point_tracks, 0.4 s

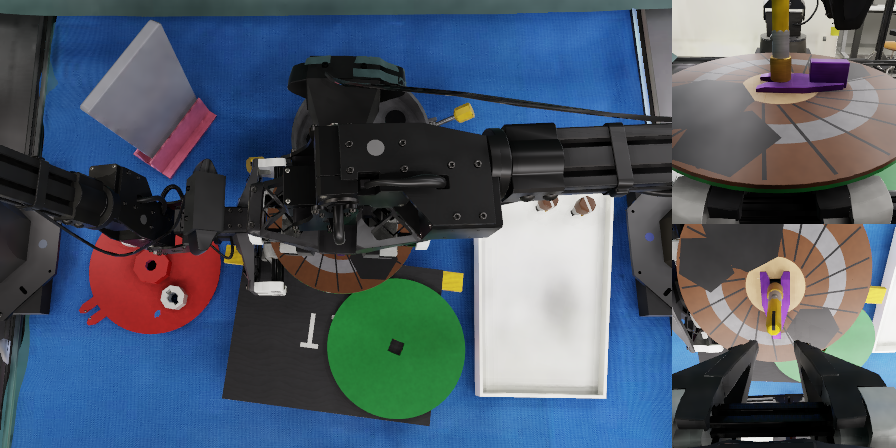R 5 13 577, 2 23 97, 100 3 -3, 27. L 4 3 669, 100 -1 -3, 0 97 -23, 7. Camera 792, -2 -21 -98
0: (338.7, 204.6, 0.460)
1: (316.4, 236.1, 0.577)
2: (365.3, 237.8, 0.576)
10: (232.7, 227.4, 0.673)
11: (339.4, 238.3, 0.666)
12: (339.3, 214.6, 0.672)

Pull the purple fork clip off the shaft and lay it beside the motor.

0: (340.0, 210.4, 0.478)
1: (318.1, 239.6, 0.595)
2: (365.2, 241.4, 0.594)
10: (232.7, 227.6, 0.673)
11: (339.4, 235.2, 0.667)
12: (339.3, 217.7, 0.671)
